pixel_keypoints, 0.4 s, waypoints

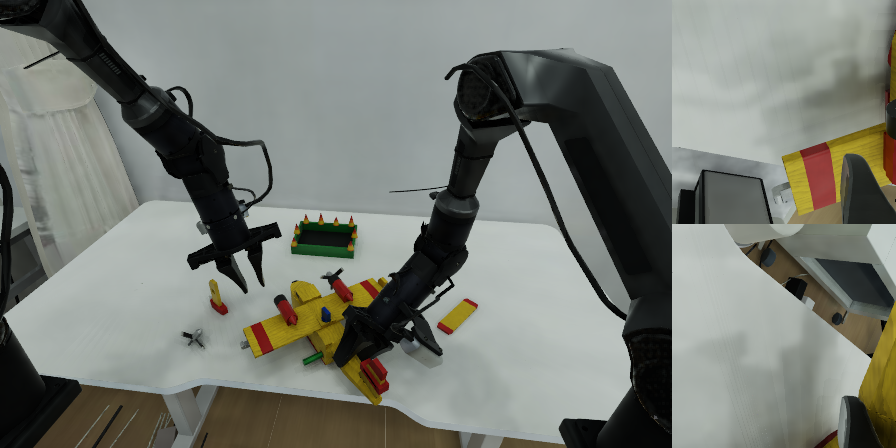R 20 212 548, -62 78 8, -62 -42 -67, 30. L -139 93 579, 26 86 44, 93 -35 13, 24. Camera 511, 0 -85 -52

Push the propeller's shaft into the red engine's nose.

R561615500517704482509700519 L353488463394578477368577507
